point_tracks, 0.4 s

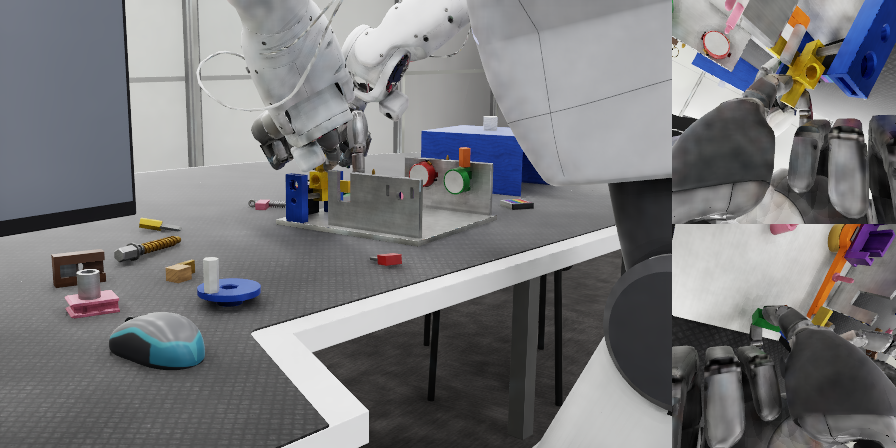R 24 -58 1349, 30 95 -12, 66 -30 -69, 11, tips -47 -87 192, -47 -108 194, -28 -79 94, -8 -80 88, 11 -86 81. L -22 -91 1279, 35 66 67, -80 -16 58, 12, tips -45 88 187, -46 111 189, -26 85 90, -5 87 85, 13 92 75. Camera 251, 0 -98 -20
0: (328.6, 121.1, 1.363)
1: (344.4, 191.9, 1.360)
2: (357.1, 185.7, 1.339)
3: (-0.047, -0.087, 0.192)
4: (-0.047, -0.108, 0.194)
5: (-0.028, -0.079, 0.094)
6: (-0.008, -0.080, 0.088)
7: (0.011, -0.086, 0.081)
10: (292.0, 108.4, 1.199)
11: (313.6, 164.9, 1.289)
12: (329.8, 167.3, 1.270)
13: (-0.045, 0.088, 0.187)
14: (-0.046, 0.111, 0.189)
15: (-0.026, 0.085, 0.090)
16: (-0.005, 0.087, 0.085)
17: (0.013, 0.092, 0.075)

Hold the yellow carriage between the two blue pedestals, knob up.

0: (328.6, 120.6, 1.363)
1: (347.1, 190.2, 1.357)
2: (355.3, 186.2, 1.343)
4: (-0.047, -0.107, 0.193)
10: (291.6, 108.8, 1.200)
11: (316.5, 165.8, 1.285)
12: (326.6, 167.3, 1.273)
